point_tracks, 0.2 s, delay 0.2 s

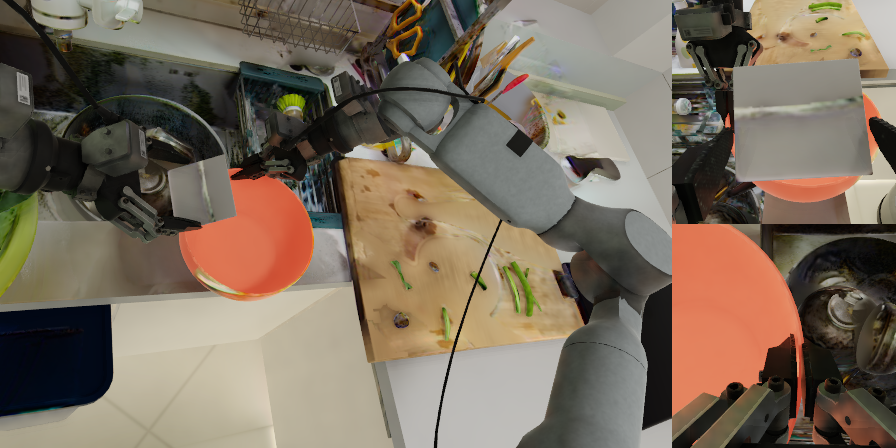R -156 -77 743, -88 31 36, -17 -91 37, 7. L -174 -37 576, 57 13 81, 25 91 -33, 83. Camera 918, 47 -41 -78
0: (301.7, 146.7, 0.700)
1: (237.2, 182.6, 0.738)
2: (235.6, 167.7, 0.748)
10: (95.5, 171.9, 0.478)
11: (199.3, 232.8, 0.559)
12: (186.2, 157.0, 0.593)

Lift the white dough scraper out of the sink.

0: (294.1, 156.6, 0.720)
1: (231.5, 189.4, 0.760)
2: (230.4, 178.4, 0.767)
10: (95.5, 171.9, 0.479)
11: (198.1, 226.5, 0.562)
12: (187.3, 162.9, 0.590)
